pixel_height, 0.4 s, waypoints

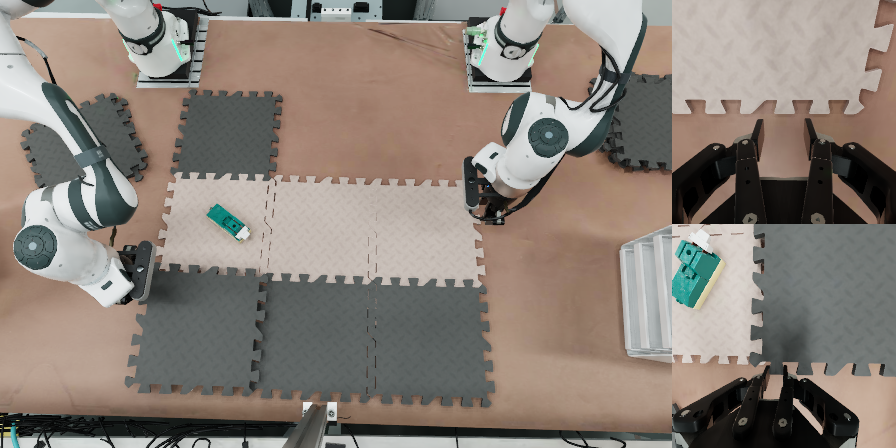R -479 965 189, 2 100 4, -5 4 -100, 25. L 369 967 366, 2 100 -1, 3 1 100, 42. Camera 1041, -1 95 32, 100 1 0

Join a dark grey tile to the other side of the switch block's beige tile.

R141282076499501503475 L484211073
